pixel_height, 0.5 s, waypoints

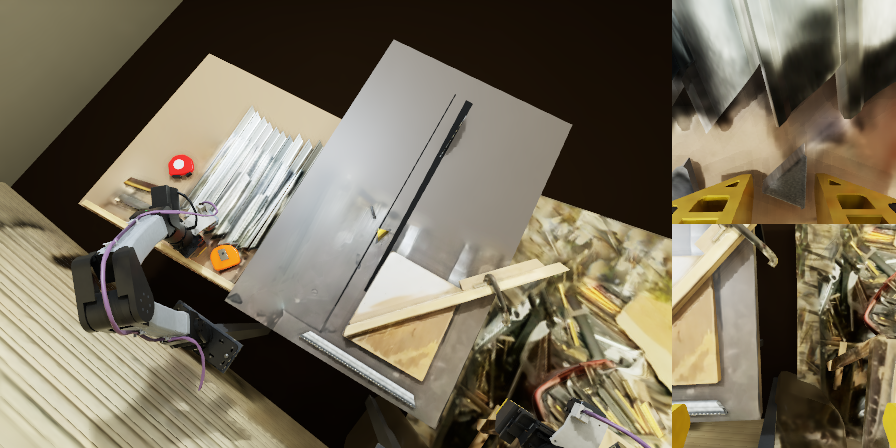R 352 716 -176, 24 90 37, 85 -1 -53, 93. L -400 1035 208, -1 100 -1, 76 1 -65, 26. Camera 1017, 0 97 25, 100 0 0

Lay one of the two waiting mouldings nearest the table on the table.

R539425302500500500501 L190242018516498502509
